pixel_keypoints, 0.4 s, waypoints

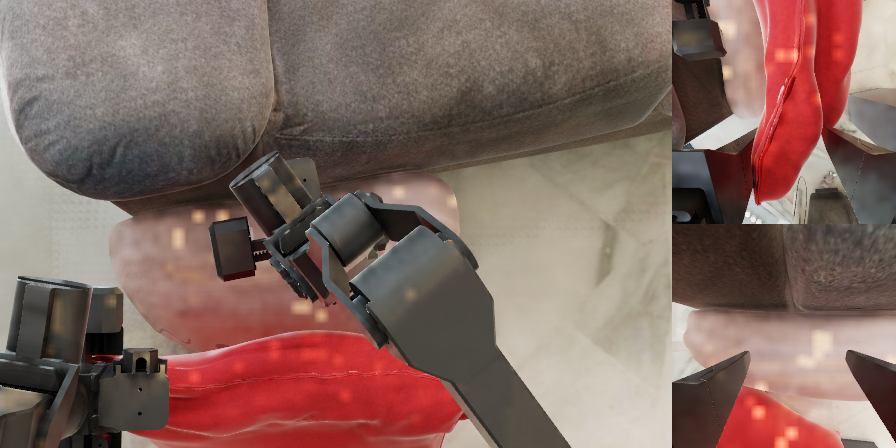R -52 4 1104, -19 -14 97, 97 -19 16, 86. L -214 151 923, 12 3 99, -1 100 -3, 50. Camera 991, 0 -23 -97

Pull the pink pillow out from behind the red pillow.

R442549520382532518475506517 L227764500276788500278685500
